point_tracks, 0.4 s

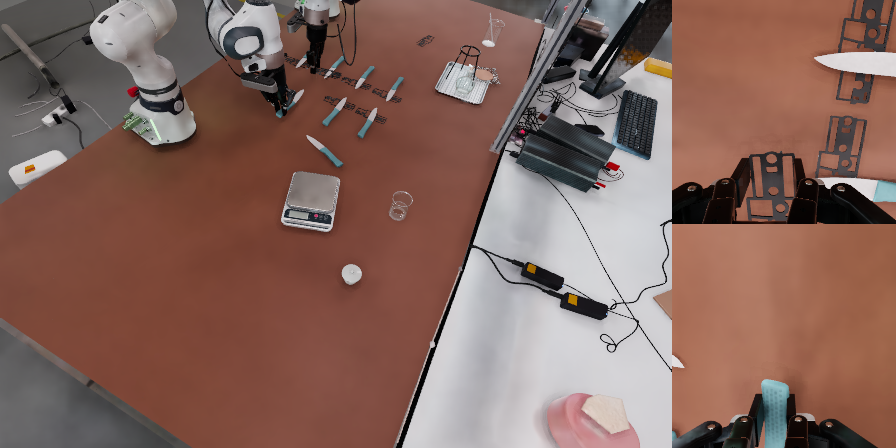R -191 -397 1261, 4 59 81, -90 -33 29, 22. L -82 -616 1423, -9 61 79, 31 -74 60, 41. Camera 848, 8 -59 -81
0: (274.9, 78.9, 1.164)
1: (286.4, 111.7, 1.255)
2: (276.0, 108.8, 1.267)
10: (316.6, 36.6, 1.328)
11: (317.7, 64.0, 1.442)
12: (312.4, 71.3, 1.405)

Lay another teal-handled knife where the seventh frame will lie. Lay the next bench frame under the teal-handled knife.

0: (277.5, 79.3, 1.173)
1: (285.7, 110.7, 1.268)
2: (280.8, 109.3, 1.274)
10: (303.4, 47.2, 1.311)
11: (303.5, 76.3, 1.412)
12: (300.8, 78.8, 1.400)
